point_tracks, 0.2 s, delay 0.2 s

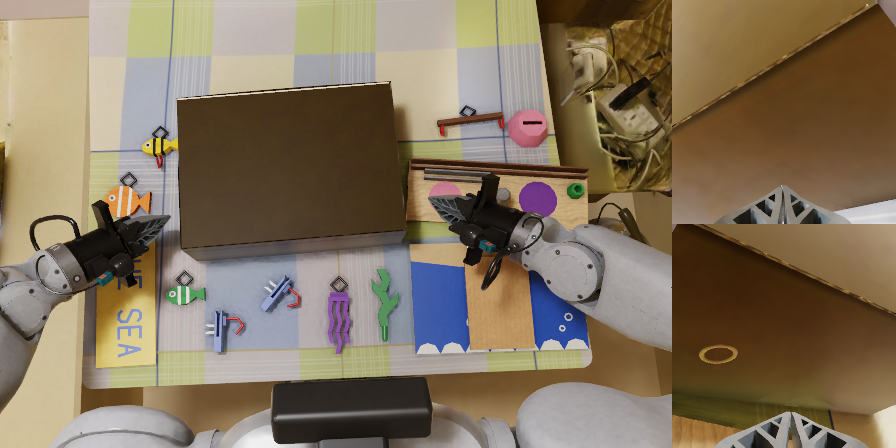R 154 -37 1055, -72 -38 58, 12 -89 -43, 0. L -272 -10 1060, 69 -46 56, 16 85 51, 0. Camera 1116, 0 -22 -98
0: (501.3, 230.1, 0.985)
1: (433.8, 206.2, 1.060)
2: (436.2, 194.5, 1.051)
10: (94.0, 255.4, 0.993)
11: (164.1, 223.3, 1.065)
12: (160.3, 212.4, 1.055)

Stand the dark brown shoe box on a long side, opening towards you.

0: (494.6, 229.6, 1.000)
1: (427.1, 207.5, 1.072)
2: (428.7, 196.2, 1.063)
10: (100.5, 255.1, 1.012)
11: (170.1, 226.0, 1.084)
12: (167.3, 215.4, 1.074)
